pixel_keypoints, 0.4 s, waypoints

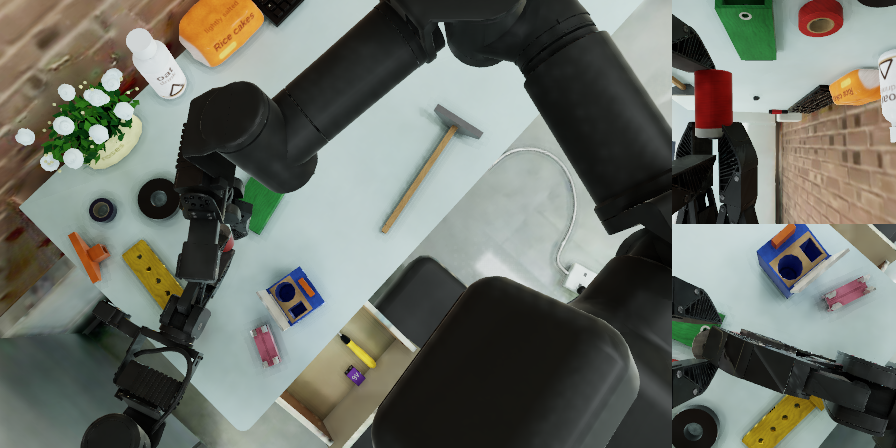R -184 9 835, -9 32 94, -99 -10 -6, 33. L -180 29 849, 39 -87 30, 7 -30 -95, 76. Camera 998, 0 -17 -99

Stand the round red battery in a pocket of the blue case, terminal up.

R391457509404497508392495511 L346671487379560509383572471
